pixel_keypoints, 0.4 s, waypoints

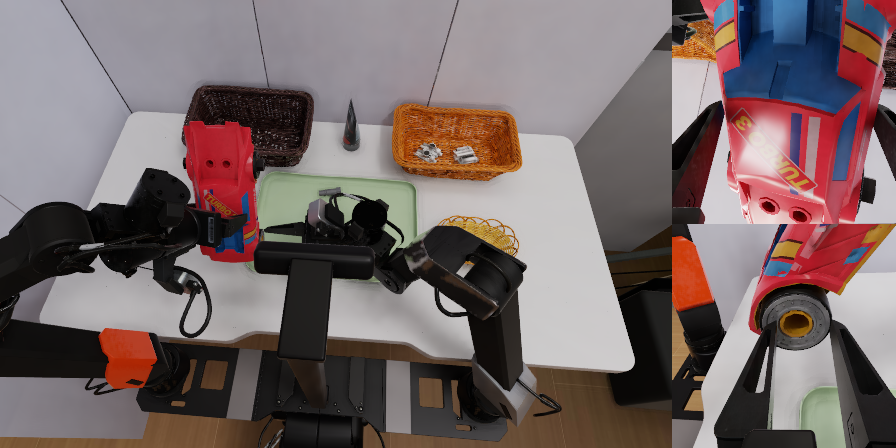R -120 27 711, -100 -2 -2, 1 -84 54, 31. L -193 -18 646, 33 -24 91, -94 -17 29, 90. Camera 799, 1 -49 -87

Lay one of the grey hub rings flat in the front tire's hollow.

R511527499444540504447507500 L330510500366477491401487509
